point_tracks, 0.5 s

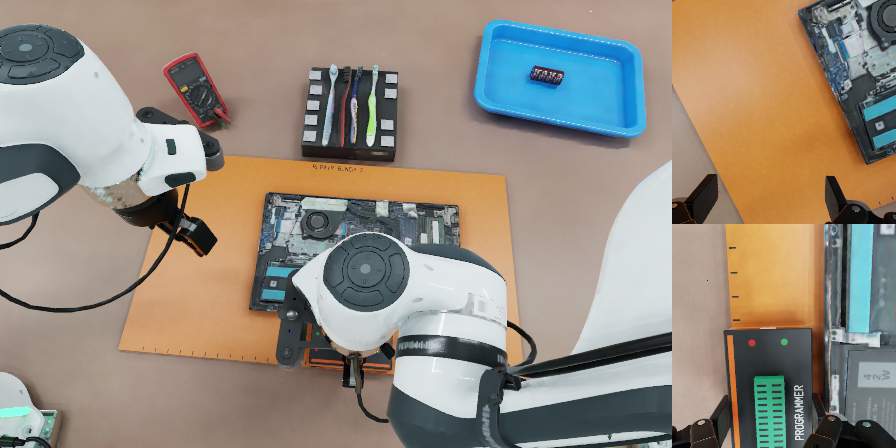R 27 188 670, 0 43 90, 8 -90 43, 67. L -233 21 642, 0 43 90, 87 44 -21, 87. Camera 709, 0 -43 -90
0: (356.7, 328.6, 0.562)
1: (351.9, 374.5, 0.651)
2: (355.2, 317.4, 0.689)
10: (147.6, 199.0, 0.533)
11: (208.7, 254.3, 0.631)
12: (151.1, 222.0, 0.653)

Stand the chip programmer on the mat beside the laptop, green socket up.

0: (357.8, 328.2, 0.558)
1: (352.5, 379.7, 0.645)
2: (356.3, 312.3, 0.689)
10: (147.6, 199.2, 0.533)
11: (208.9, 254.5, 0.631)
12: (150.9, 222.0, 0.653)
